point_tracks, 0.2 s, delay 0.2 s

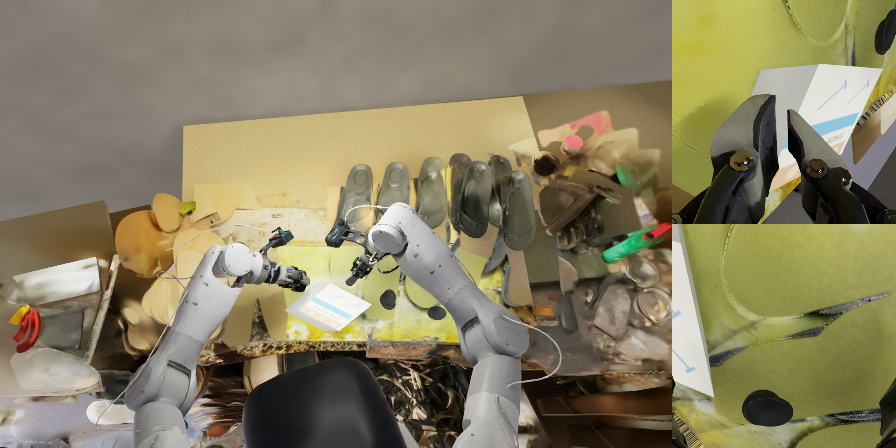R 63 115 1270, -30 43 85, 50 -69 52, 126. L -78 155 1264, 73 27 63, 68 -20 -70, 4. Camera 1226, -2 -48 -88
0: (376.1, 249.5, 1.168)
1: (346.3, 287.1, 1.232)
2: (371.8, 247.1, 1.308)
10: (270.7, 272.7, 1.188)
11: (310.1, 281.0, 1.255)
12: (304.3, 282.1, 1.272)

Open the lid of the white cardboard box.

0: (371.2, 248.0, 1.174)
1: (342.8, 286.5, 1.237)
2: (368.1, 246.6, 1.314)
10: (270.7, 272.6, 1.187)
11: (309.9, 280.9, 1.255)
12: (304.3, 281.9, 1.272)
